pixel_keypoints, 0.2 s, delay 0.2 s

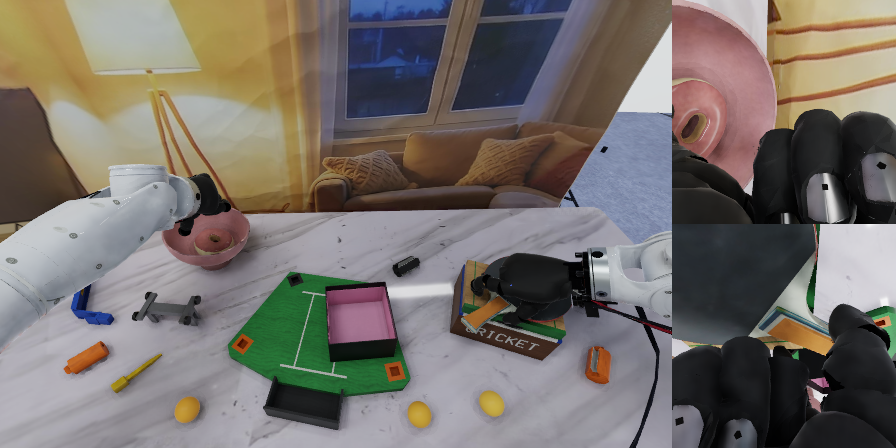R 296 145 562, -21 79 58, 49 60 -63, 47, tips -66 -103 192, -54 -161 206, -50 -116 104, -25 -109 113, -14 -106 107. L -327 -38 708, -55 33 77, 49 -61 62, 85, tips -53 88 213, -39 191 218, -23 116 122, -2 110 119, 11 106 111. Camera 619, -2 -72 -69

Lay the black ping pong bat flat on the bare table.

R695549514645602507672640514 L371442500377456503340497497t500500500i500500500
